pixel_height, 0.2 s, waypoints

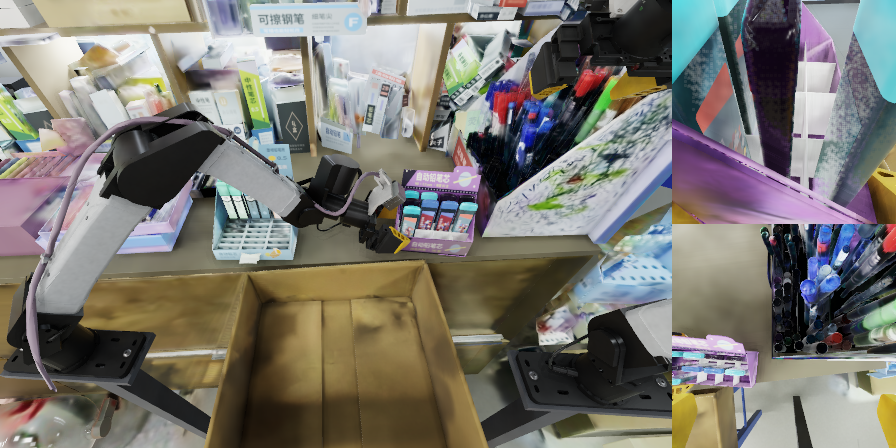R 332 171 415, 3 86 51, 100 0 -7, 94. L 131 462 434, 93 35 -7, -7 -2 -100, 74. Camera 499, -2 72 69, 100 2 0

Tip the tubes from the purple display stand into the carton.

L405217073501499500493
